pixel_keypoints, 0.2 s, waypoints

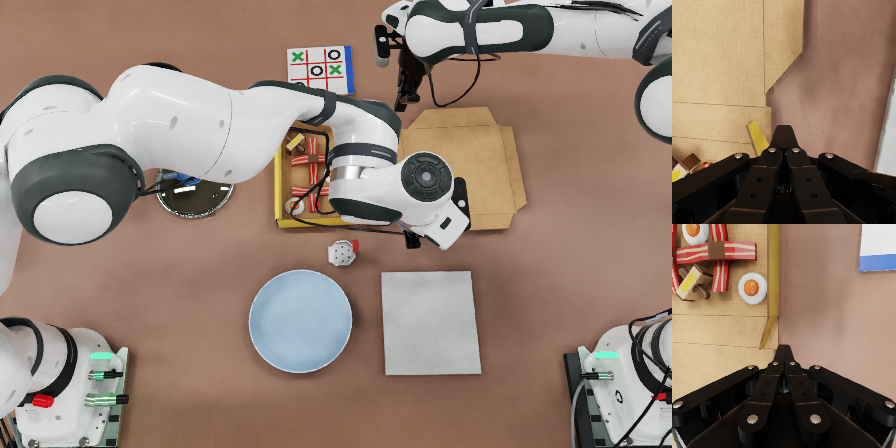R 141 -259 1145, -15 55 82, -6 -83 55, 0. L 143 -2 1044, 6 18 98, 6 98 -18, 0. Camera 1032, -1 -36 -93

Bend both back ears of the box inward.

R576274516562340516560333513 L575479525571501524571490522
